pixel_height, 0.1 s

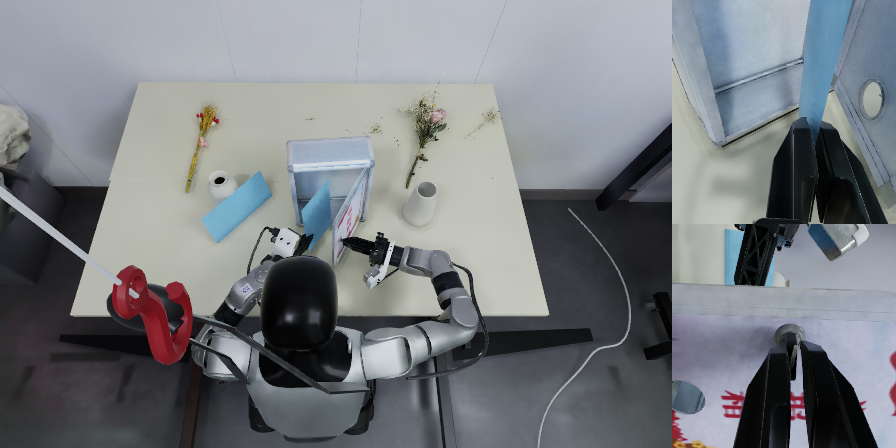R 37 883 423, -95 2 31, -2 -100 -1, 5. L -54 927 458, 56 26 78, 82 -5 -57, 2. Camera 1019, 1 88 47, 100 -1 0

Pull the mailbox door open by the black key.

R359243135497483501495 L312236094501501500498
